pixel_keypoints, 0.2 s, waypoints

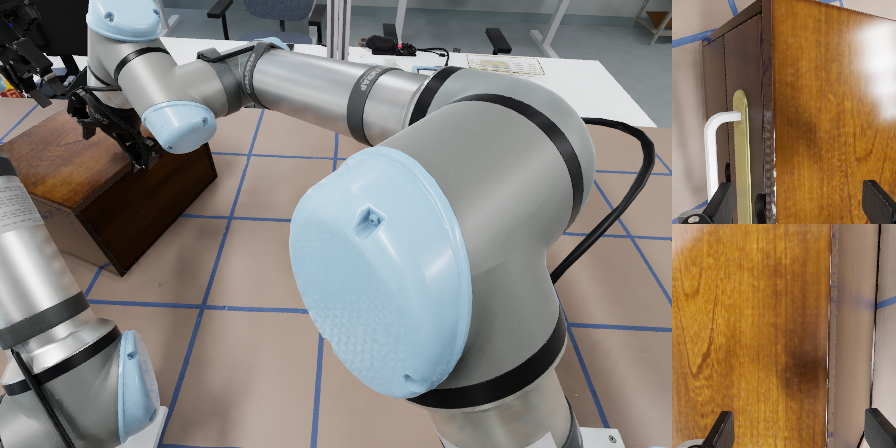R -405 -128 669, -51 40 76, 77 60 21, 88. L -597 -263 786, 47 72 51, 80 -9 -60, 88. Camera 673, 3 -65 -76

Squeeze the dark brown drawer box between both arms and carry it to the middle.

R283348538253378534305433533 L185252522244320520226340519
